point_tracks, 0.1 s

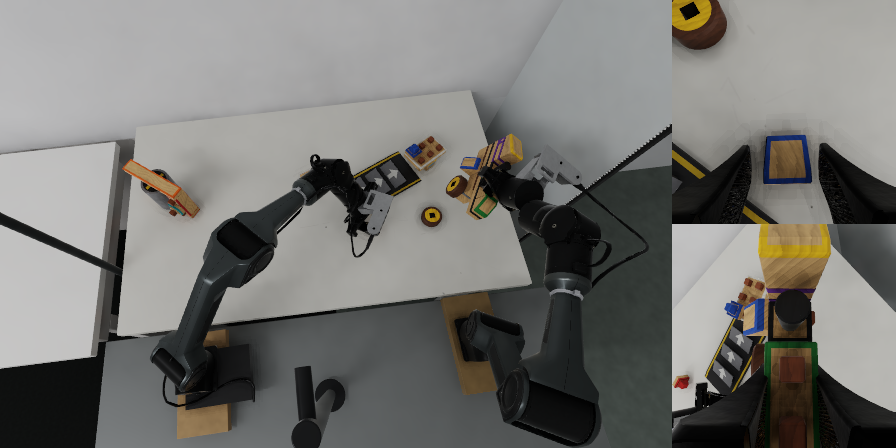R 323 -76 776, -14 -23 96, 82 52 24, 31. L 96 -4 946, 48 49 73, -40 86 -32, 53. Camera 908, -2 -37 -93
0: (527.2, 196.5, 0.661)
1: (482.1, 180.6, 0.770)
2: (499.7, 194.1, 0.783)
10: (352.6, 196.9, 0.859)
11: (368.4, 234.8, 0.935)
12: (378.8, 210.2, 0.958)

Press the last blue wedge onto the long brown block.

0: (527.3, 196.6, 0.661)
1: (487.5, 184.8, 0.774)
2: (494.4, 190.0, 0.779)
10: (352.8, 198.4, 0.866)
11: (368.9, 236.0, 0.941)
12: (378.7, 211.7, 0.965)
